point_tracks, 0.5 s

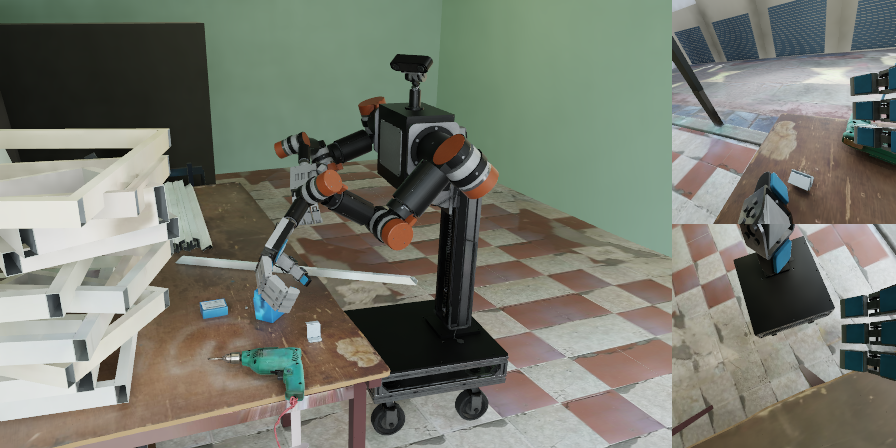R -55 -67 2278, 25 66 70, 52 -71 48, 79, tips -101 -51 144, -124 -147 145, -98 -165 142, -69 -180 139. L -93 165 1600, 83 55 -6, -22 24 -95, 104, tips -103 48 144, -135 171 142, -105 185 141, -74 197 139. Base. Head 35 36. Camera 856, 0 -94 -34
0: (313.1, 184.6, 2.193)
1: (314.8, 215.7, 2.254)
2: (328.6, 197.9, 2.301)
3: (-0.101, -0.051, 0.144)
4: (-0.124, -0.147, 0.145)
5: (-0.098, -0.165, 0.142)
6: (-0.069, -0.180, 0.139)
10: (265.1, 260.4, 1.607)
11: (295.1, 293.0, 1.542)
12: (307.8, 277.7, 1.658)
13: (-0.103, 0.048, 0.144)
14: (-0.135, 0.171, 0.142)
15: (-0.105, 0.185, 0.141)
16: (-0.074, 0.197, 0.139)
base: (0.000, 0.000, 0.000)
head: (0.611, 0.628)

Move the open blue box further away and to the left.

0: (313.1, 184.5, 2.193)
1: (314.7, 215.8, 2.253)
2: (328.7, 197.8, 2.302)
3: (-0.101, -0.052, 0.144)
4: (-0.123, -0.146, 0.145)
5: (-0.097, -0.165, 0.142)
6: (-0.068, -0.179, 0.139)
10: (265.1, 260.5, 1.607)
11: (295.1, 293.1, 1.541)
12: (307.8, 277.6, 1.659)
15: (-0.104, 0.185, 0.141)
base: (0.006, -0.024, -0.039)
